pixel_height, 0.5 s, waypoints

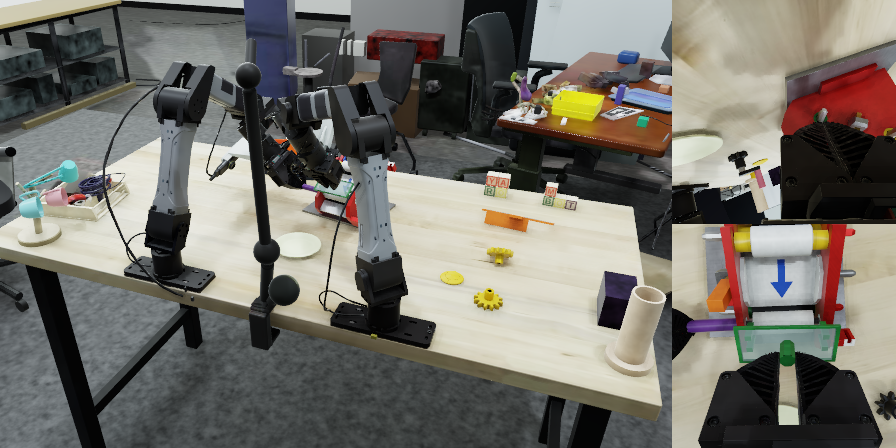R -13 618 1311, 35 82 46, 84 -4 -55, 14. L -97 667 1404, 62 78 -8, 53 -35 77, 0. Camera 740, 0 49 87, 100 0 0

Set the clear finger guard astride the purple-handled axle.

R330183118501500502486 L302184077499502497500
